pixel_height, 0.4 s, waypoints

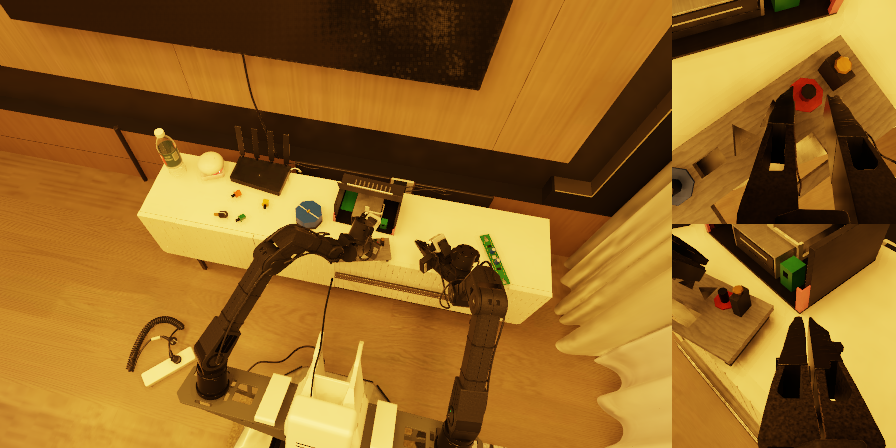R 267 1195 628, -51 31 80, 84 1 54, 0. L 124 1240 667, 43 69 58, 83 -4 -56, 14. Camera 1320, 1 86 51, 100 -1 0

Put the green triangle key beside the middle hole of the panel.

R420244125 L344234096473462469506
